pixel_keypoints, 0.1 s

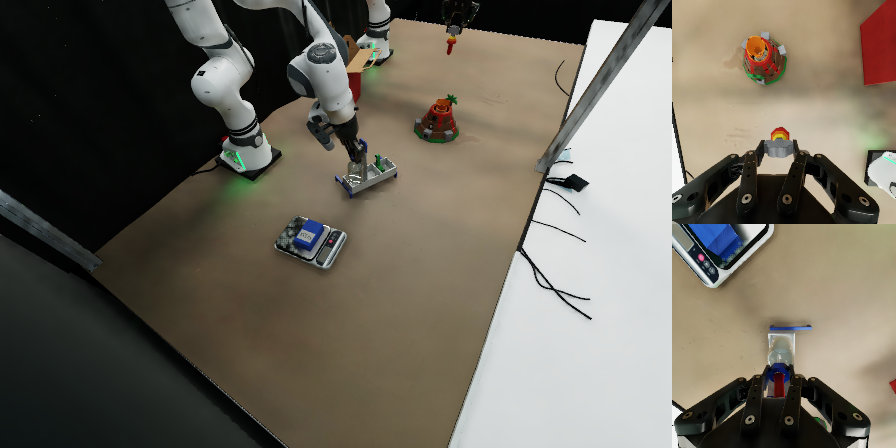R 63 -221 939, 27 48 84, -49 -68 54, 35. L 480 -786 1152, 6 60 80, -84 -40 36, 49. Camera 771, -6 -60 -80

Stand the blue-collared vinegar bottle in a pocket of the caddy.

R510364508520406517518401497 L626157500614211494621213506
